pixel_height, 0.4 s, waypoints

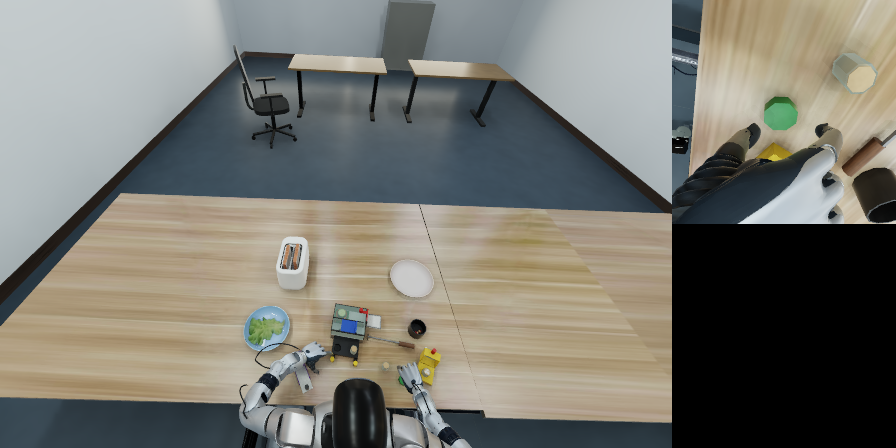R 305 1105 222, 16 98 13, -32 -7 94, 50, tips 10 68 137, 11 133 135, -5 80 89, -20 82 88, -33 86 82. L -17 1130 275, 36 88 -32, 68 -1 74, 70, tips -11 59 136, -15 147 129, 7 81 87, 20 83 85, 34 87 79. Camera 1147, 2 74 68, 100 -3 0

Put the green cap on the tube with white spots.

R404380012498499499503t500500500i500500500r500500500 L323363017500500500502t500501500i500499500
